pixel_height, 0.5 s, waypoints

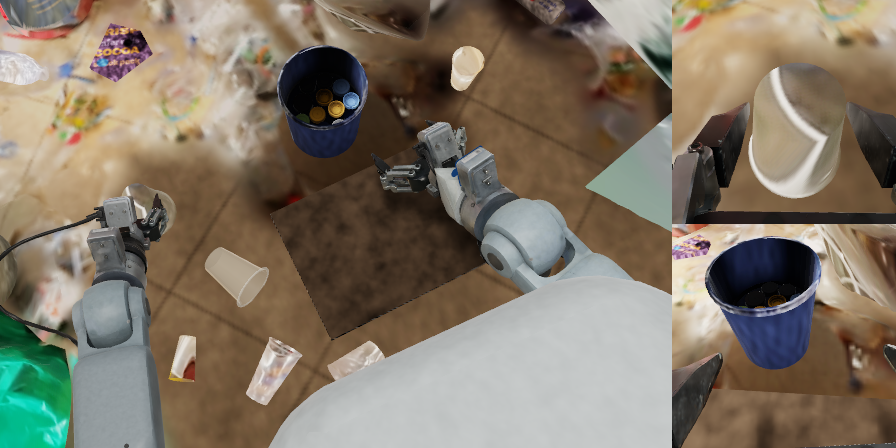R 98 967 394, -45 58 68, 84 1 54, 101. L -344 1115 339, -12 64 76, 99 0 16, 63. Camera 1207, 0 97 26, 100 0 0

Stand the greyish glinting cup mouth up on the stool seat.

L139200092500500500493
